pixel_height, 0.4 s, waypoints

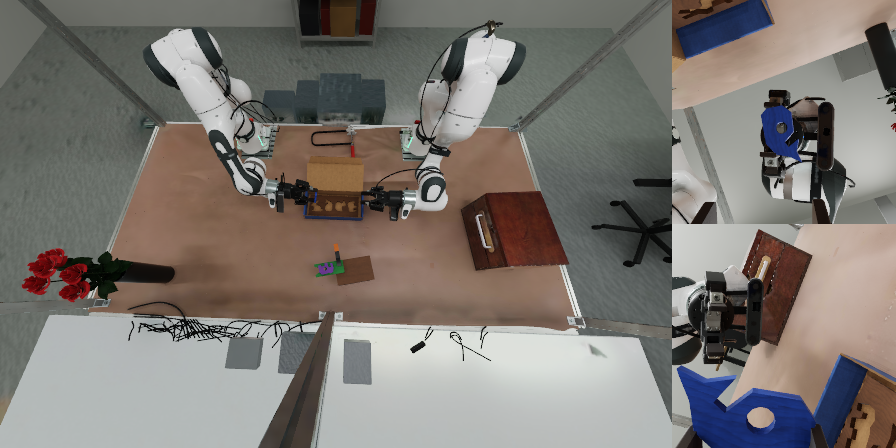R -111 860 425, 98 18 -9, -20 91 -36, 62. L 112 826 396, -99 11 10, -13 -32 -94, 55. Camera 1063, -1 95 31, 100 1 0

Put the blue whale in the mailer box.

R329199216485493482459 L356199241503491513501
